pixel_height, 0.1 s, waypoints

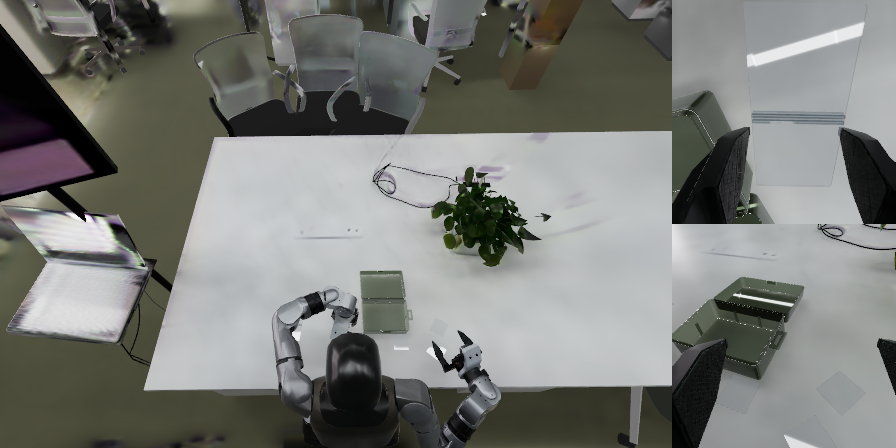R 312 1011 255, -35 26 90, 94 6 35, 82. L 7 1111 336, -3 100 -1, -96 -2 29, 50. Camera 1192, -1 83 55, 100 2 0

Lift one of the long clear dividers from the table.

R447339181 L345322085500500497490
